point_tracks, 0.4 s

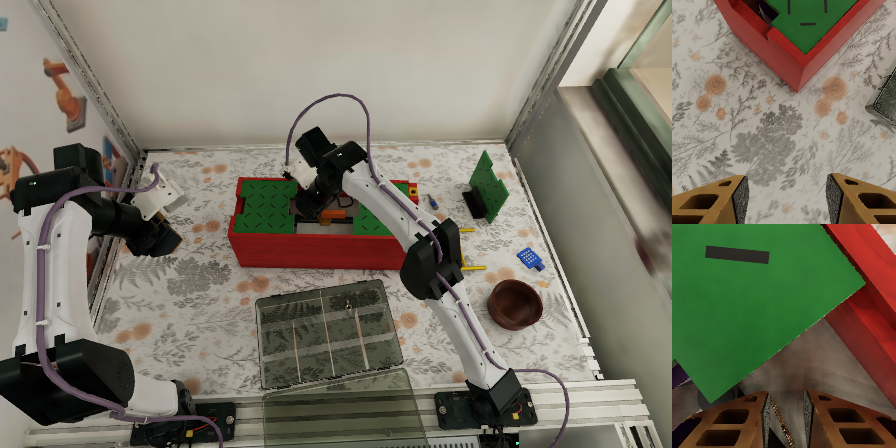R -66 -41 937, -36 32 88, 63 -61 48, 18. L -316 16 737, 35 20 91, 68 62 -40, 41. Camera 879, 1 -54 -84
0: (325.5, 186.6, 0.832)
1: (303.5, 211.5, 0.928)
2: (314.0, 202.3, 0.946)
10: (114.4, 219.5, 0.627)
11: (178.0, 242.8, 0.725)
12: (161.7, 222.6, 0.749)

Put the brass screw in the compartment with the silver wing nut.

0: (325.0, 187.8, 0.838)
1: (303.3, 212.3, 0.935)
2: (313.6, 203.3, 0.953)
10: (114.3, 219.4, 0.627)
11: (177.9, 242.6, 0.725)
12: (161.8, 222.5, 0.749)
